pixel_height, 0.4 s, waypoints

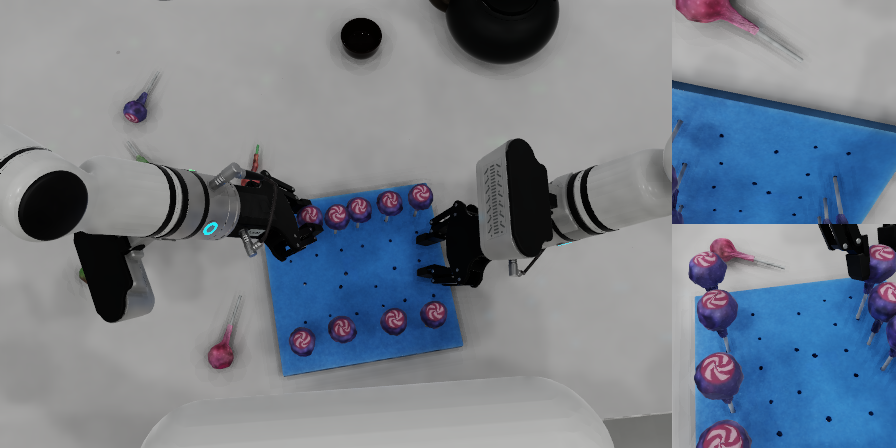R 102 750 223, -59 81 1, 1 -1 100, 31. L -31 695 246, 54 81 22, -40 1 92, 22. Camera 774, 0 94 33, 100 0 0

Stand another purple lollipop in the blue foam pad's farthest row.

R431258021499500499499 L307220076500500500490
